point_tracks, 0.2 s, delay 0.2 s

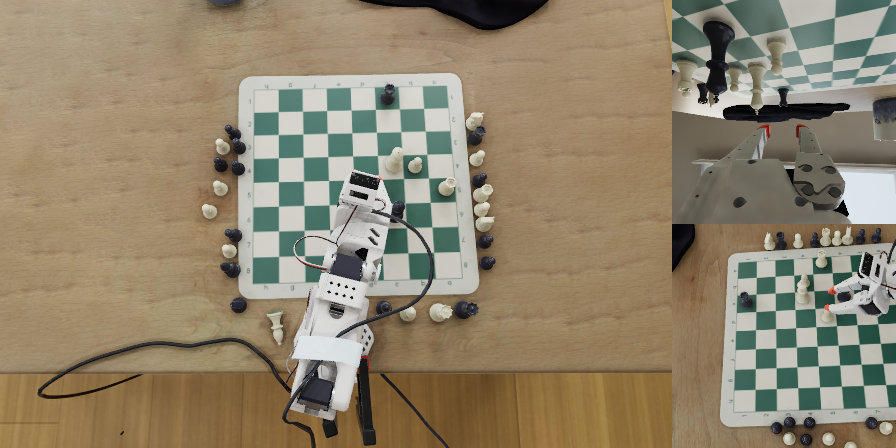R 39 -59 646, 20 -68 70, -97 -26 3, 24. Camera 715, 1 -21 -98
0: (348.6, 243.8, 0.561)
1: (381.3, 184.1, 0.645)
2: (349.2, 175.7, 0.647)

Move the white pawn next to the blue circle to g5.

0: (358.4, 210.4, 0.557)
1: (380.5, 191.7, 0.670)
2: (350.1, 182.7, 0.672)
